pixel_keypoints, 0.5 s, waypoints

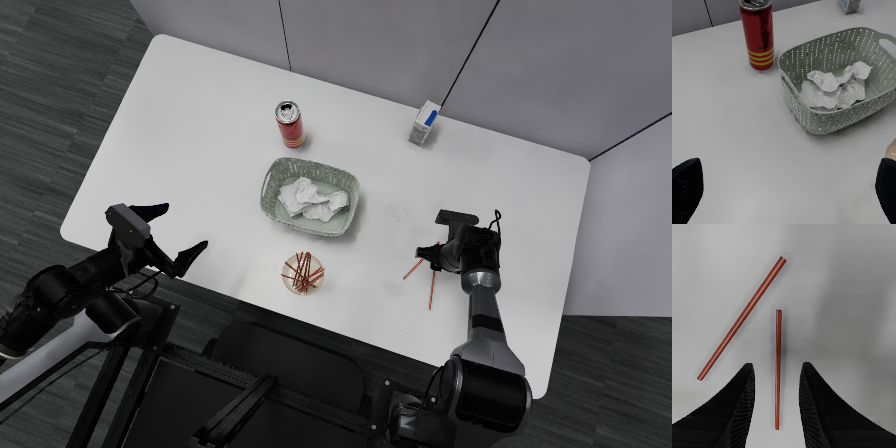R 236 85 880, 0 24 97, 99 16 -4, 24. L -285 6 736, 53 -43 73, 75 65 -16, 99. Camera 945, 0 -22 -98

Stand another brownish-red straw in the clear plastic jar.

R613552572591561563607566563 L288553500370537500325473501
